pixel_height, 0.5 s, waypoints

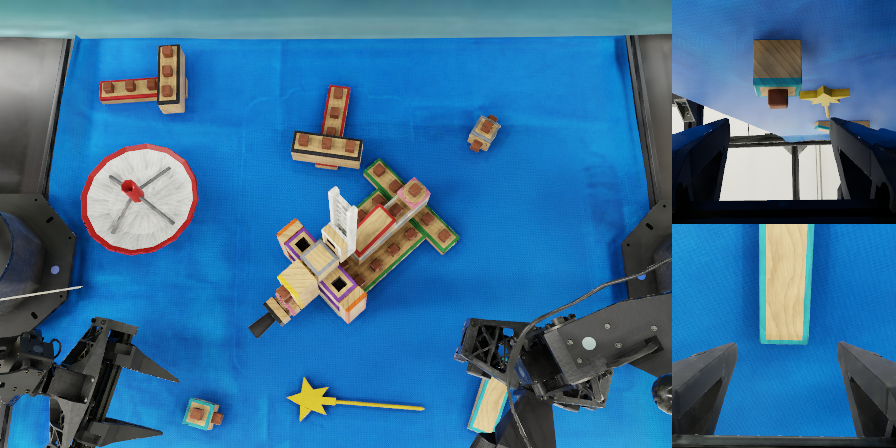R 190 718 49, 0 100 0, -94 0 35, 55. L -226 727 8, 69 70 -16, 24 -1 97, 55. Camera 791, -2 95 30, 100 2 0

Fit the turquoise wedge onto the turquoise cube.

R498372019500500500501 L198413025499504500501
